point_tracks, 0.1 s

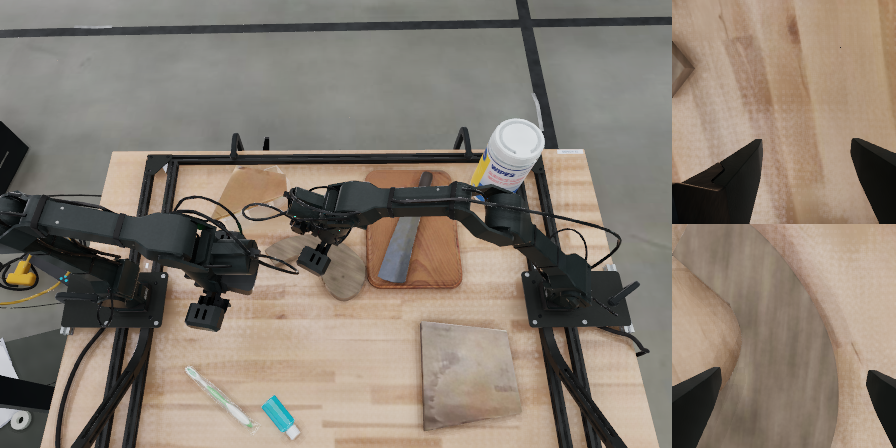R -33 38 1049, -27 29 92, 42 -83 38, 79. L -209 133 923, 15 46 88, -19 88 -43, 47. Camera 1024, -2 -43 -90
0: (335.4, 225.7, 0.939)
1: (311.6, 259.7, 1.030)
2: (330.6, 222.7, 1.068)
10: (205.7, 268.8, 0.818)
11: (224.9, 307.9, 0.908)
12: (234.6, 275.8, 0.937)

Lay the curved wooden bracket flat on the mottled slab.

0: (331.9, 225.8, 0.939)
1: (308.5, 259.6, 1.032)
2: (328.4, 222.6, 1.069)
10: (205.0, 269.8, 0.816)
11: (223.3, 309.2, 0.907)
12: (233.2, 276.6, 0.936)
